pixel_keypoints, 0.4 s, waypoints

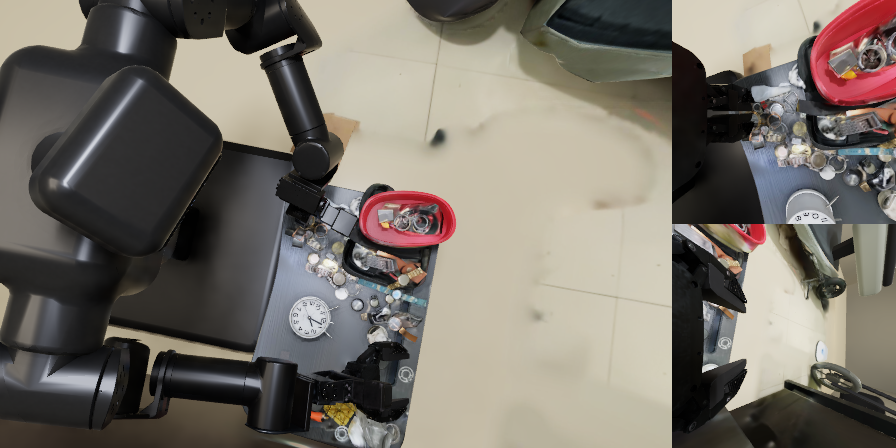R 163 332 1062, 82 10 57, -3 99 -13, 82. L -69 -27 1243, 1 13 99, -47 87 -11, 5. Camera 1277, -1 -14 -99

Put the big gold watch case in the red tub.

L470469497472485498474477497
